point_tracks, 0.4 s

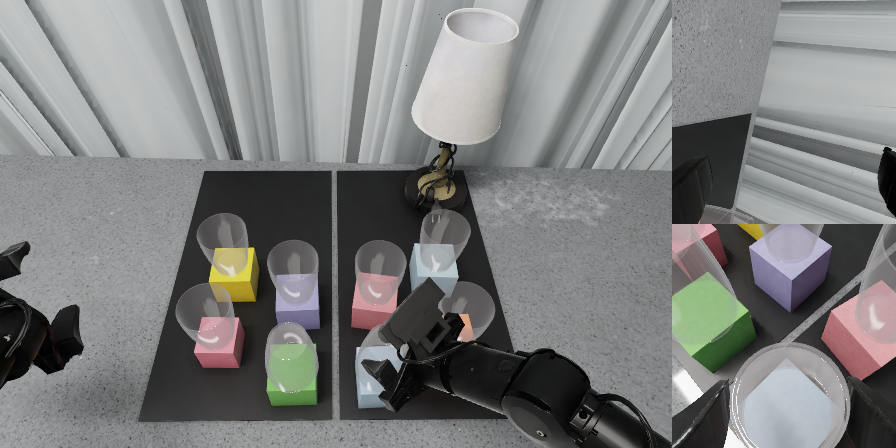R 69 168 581, -53 8 85, 67 -57 47, 64. L -363 76 533, -20 -50 84, -24 -81 -54, 99. Camera 699, 0 -63 -77
0: (454.9, 366.3, 0.479)
1: (367.3, 371.1, 0.561)
2: (405.5, 327.2, 0.600)
10: (-2.2, 359.2, 0.432)
11: (11.3, 247.4, 0.501)
12: (70.1, 318.6, 0.565)

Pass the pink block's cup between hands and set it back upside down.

0: (464.3, 362.5, 0.460)
1: (362.7, 379.8, 0.532)
2: (418.8, 315.4, 0.590)
10: (-2.2, 359.1, 0.432)
11: (11.2, 247.2, 0.501)
12: (70.2, 318.5, 0.565)
